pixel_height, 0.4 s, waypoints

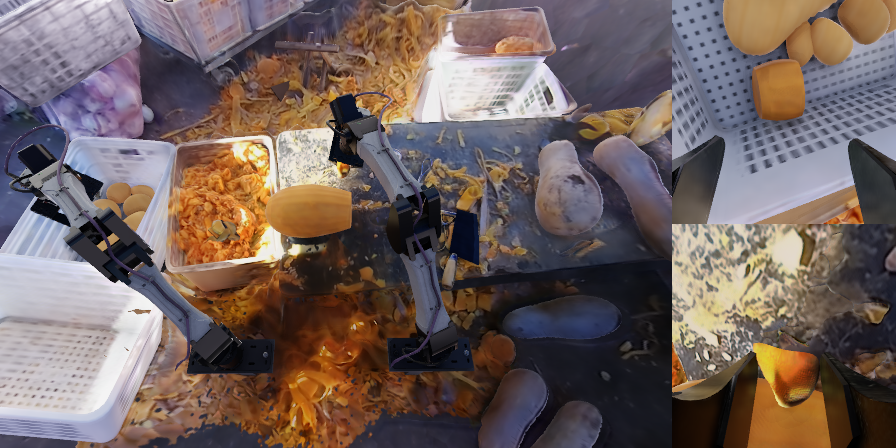R 25 808 663, -7 84 54, 97 17 -14, 43. L -699 838 521, -53 81 25, 31 -9 95, 87. Camera 1193, 0 87 49, 100 0 0

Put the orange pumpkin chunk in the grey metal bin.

R329151461522477508494 L085209355500500500501
